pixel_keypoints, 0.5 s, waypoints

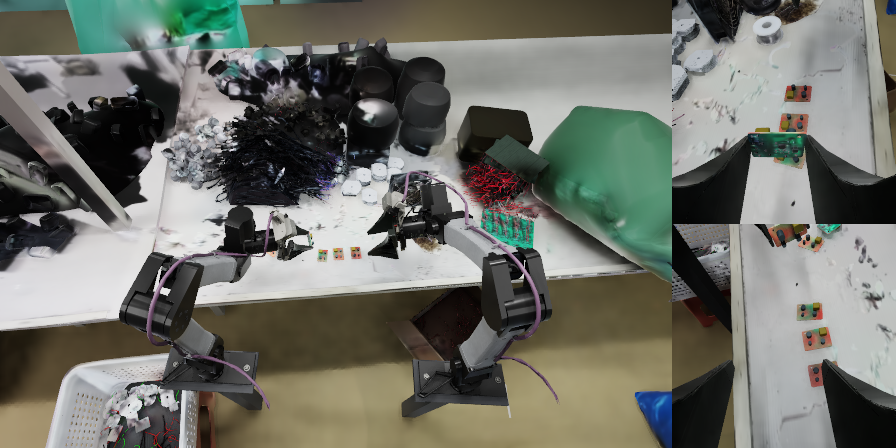R 94 45 978, -96 14 23, 4 -77 63, 66. L -76 42 995, 94 -13 30, 24 90 -35, 40. Camera 1003, 2 -53 -85

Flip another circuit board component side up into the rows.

R561519526516539496516508519 L432530509478539501477512483
